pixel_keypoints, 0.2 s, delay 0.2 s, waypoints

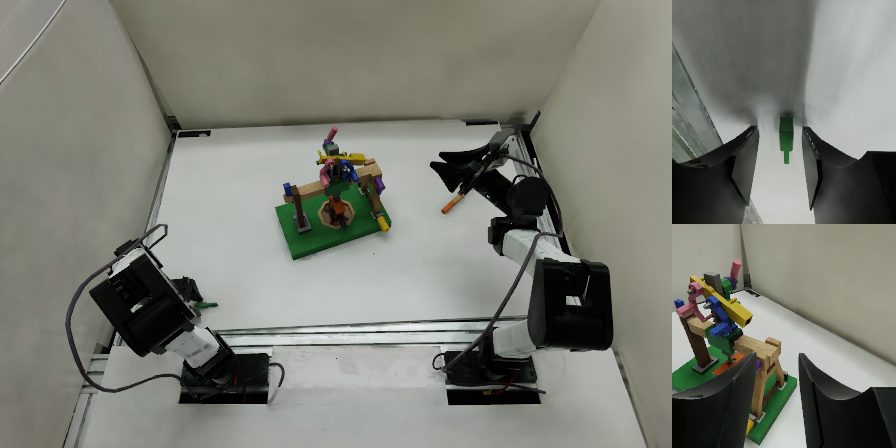R 230 -141 856, -75 -64 14, 64 -66 39, 33. L -361 211 993, 5 54 84, -7 -84 55, 36. Camera 964, -3 -53 -85

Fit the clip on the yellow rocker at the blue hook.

R647455499596416498611392501 L342594504362604506359640503
